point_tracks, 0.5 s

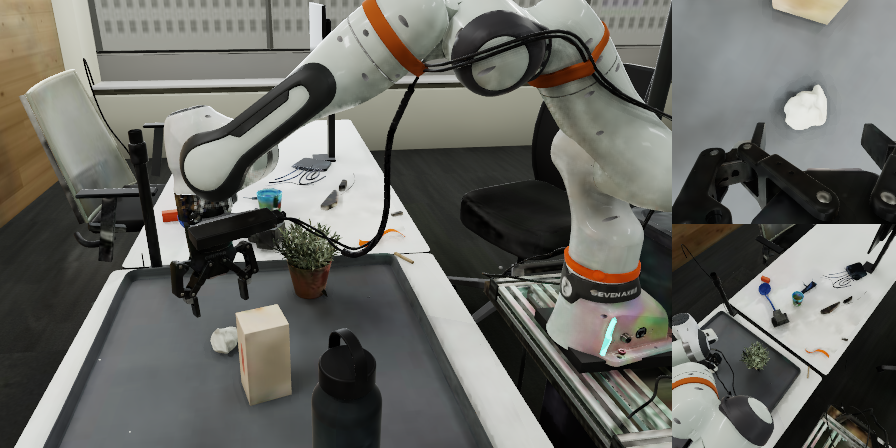R -202 148 939, 11 96 27, -80 24 -55, 88. Camera 593, 0 -92 -40
0: (210.4, 243.4, 0.906)
1: (249.1, 297.8, 0.968)
2: (193.0, 318.0, 0.909)

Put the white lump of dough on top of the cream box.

0: (212.8, 261.3, 0.913)
1: (251.0, 314.2, 0.975)
2: (195.6, 335.2, 0.916)
